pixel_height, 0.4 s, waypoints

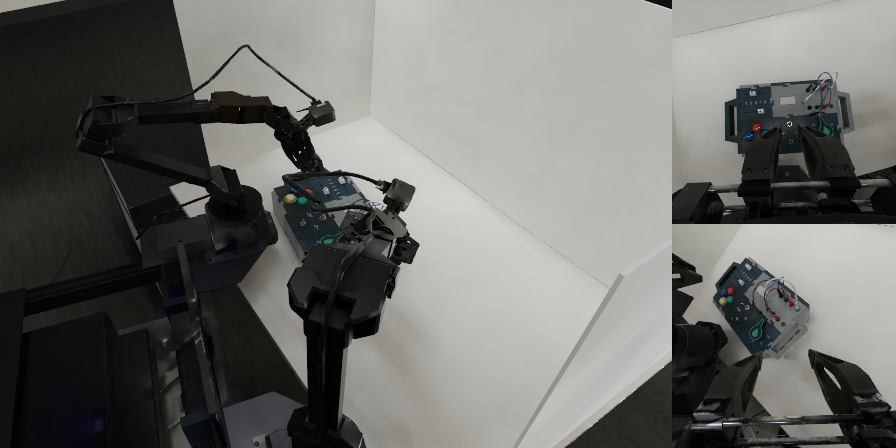R 75 744 694, -6 80 59, 91 29 -30, 68. L -44 710 902, 48 86 18, 34 1 -94, 23. Camera 945, 0 70 71, 100 0 0

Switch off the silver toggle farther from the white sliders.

L309196180494495515477
